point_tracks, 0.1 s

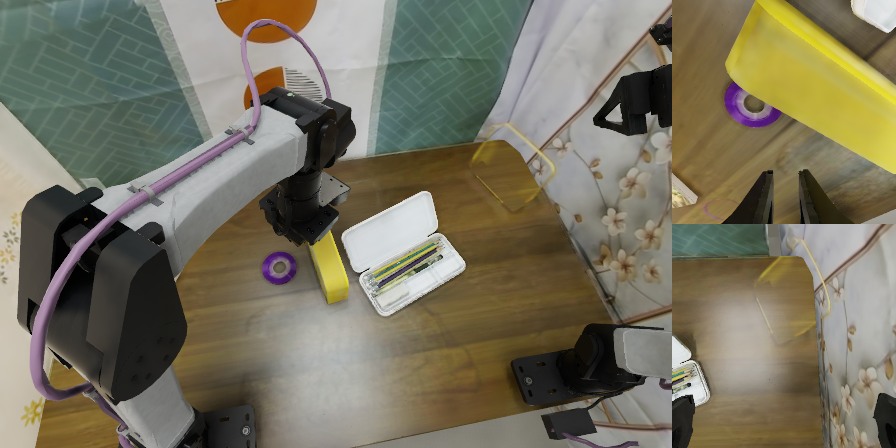R 397 -144 465, -6 -1 100, 99 -13 6, 90. L -62 24 581, -10 54 84, 80 55 -26, 13. Camera 665, 0 -47 -88
0: (749.1, 78.2, 0.345)
1: (597.9, 119.2, 0.462)
2: (676.3, 110.2, 0.468)
10: (298.9, 194.0, 0.481)
11: (305.9, 244.2, 0.577)
12: (290.6, 233.1, 0.585)

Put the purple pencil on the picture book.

0: (749.2, 78.2, 0.345)
1: (597.9, 119.2, 0.462)
2: (676.3, 110.2, 0.468)
10: (322.8, 197.4, 0.474)
11: (327.5, 246.8, 0.571)
12: (312.9, 234.9, 0.581)
